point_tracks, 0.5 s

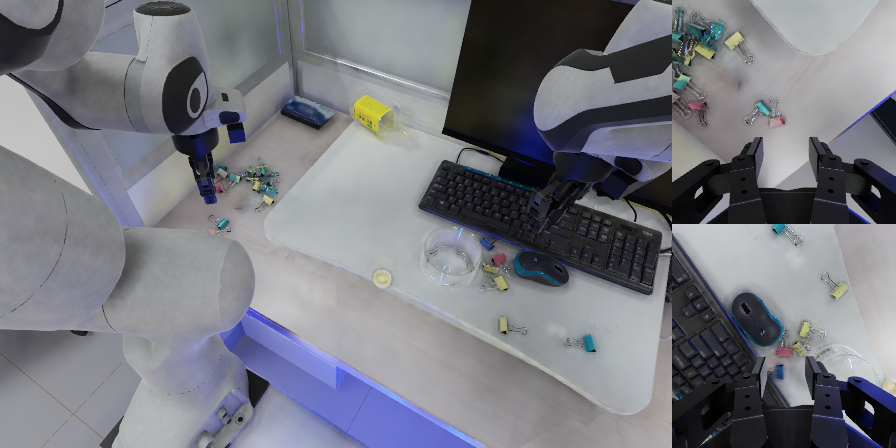R 335 -11 683, -5 66 75, -85 36 -38, 35. L -240 -69 809, -5 64 77, 28 74 -60, 41. Camera 735, 0 -64 -76
0: (583.8, 159.0, 0.593)
1: (558.3, 210.9, 0.694)
2: (535.2, 223.4, 0.673)
10: (195.6, 136.3, 0.717)
11: (210.1, 198.7, 0.790)
12: (206.7, 176.3, 0.827)

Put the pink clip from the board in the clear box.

0: (536.0, 187.9, 0.690)
1: (519.5, 232.4, 0.788)
2: (495.7, 240.2, 0.770)
10: (195.9, 178.7, 0.802)
11: (210.2, 232.3, 0.873)
12: (201.1, 212.6, 0.907)
